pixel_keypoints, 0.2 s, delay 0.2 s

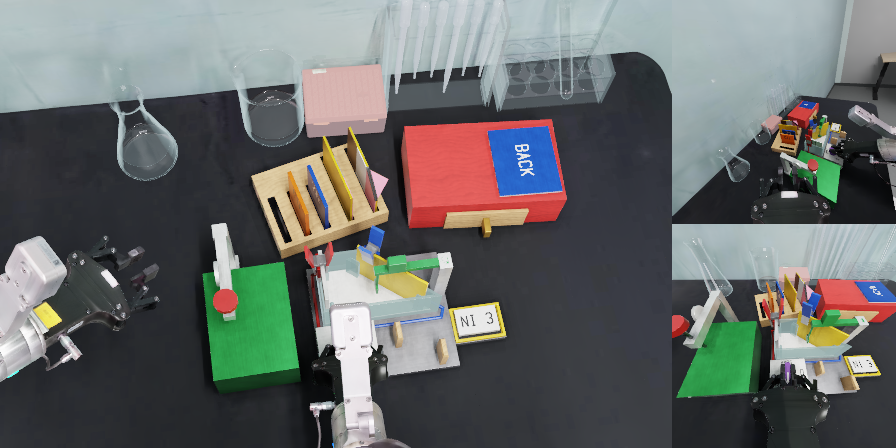R 13 145 1062, -7 -49 87, 100 -8 3, 10. L -210 45 917, 63 -42 66, 66 73 -17, 17. Camera 1084, 0 -42 -91

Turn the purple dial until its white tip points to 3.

R519774501492679500528675501 L209646500318588499291540501
